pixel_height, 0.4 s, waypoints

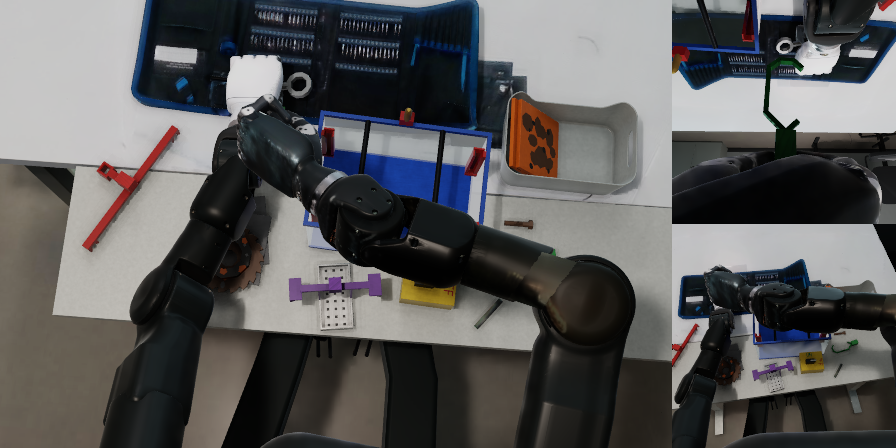R -69 940 381, 5 70 72, -100 1 6, 15, tips -33 91 166, -36 132 177, -33 94 115, -52 95 112, -70 99 108. L -89 1244 551, 28 90 35, -1 -36 93, 10, tips 4 95 162, 5 132 173, 14 99 111, 32 102 111, 50 107 111. Camera 1279, 0 97 25, 100 0 0

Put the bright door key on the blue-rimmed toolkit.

R279112341502501501485t500499500i500500500 L283090021502502498490t500500500i500501500
